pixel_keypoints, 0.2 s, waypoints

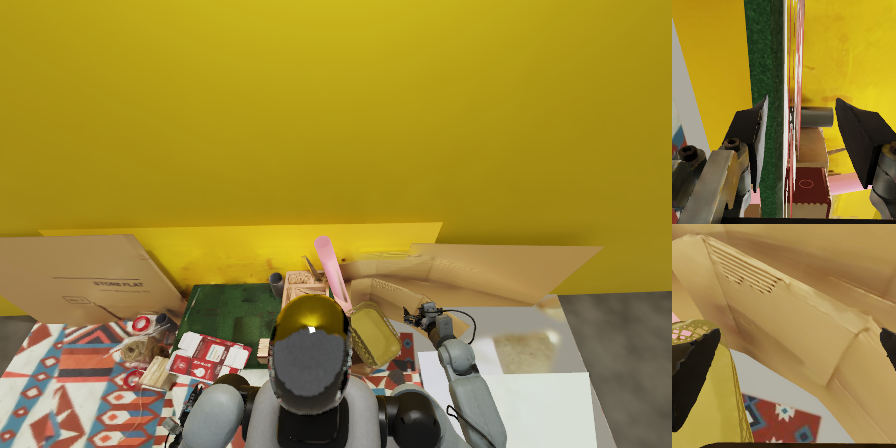R 308 314 1215, -18 -28 94, 98 -17 13, 92. L -518 621 1180, 10 -78 61, 0 -62 -79, 40. Camera 1322, 0 -62 -79

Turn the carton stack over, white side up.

L352800501362743505367747497
